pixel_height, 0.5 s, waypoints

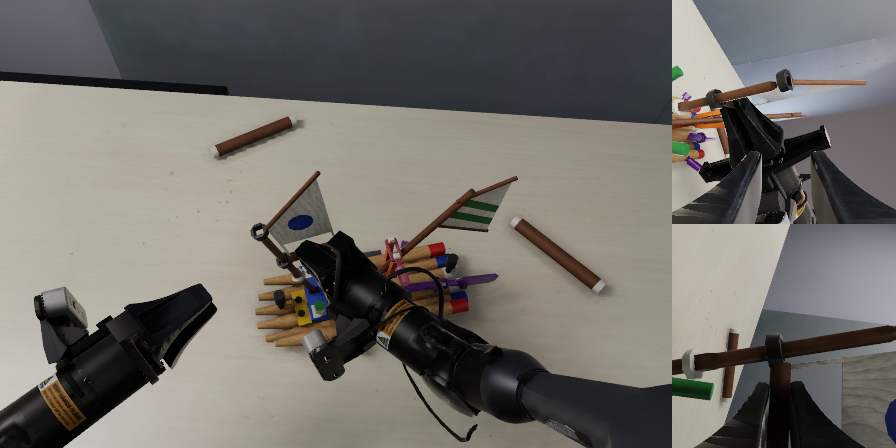R -31 541 311, -72 20 66, -16 -98 12, 11. L -139 479 221, 73 4 68, 15 -98 -11, 26. Camera 734, 0 83 55, 100 0 0

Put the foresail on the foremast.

R312260186502502499496 L196305255500500500501
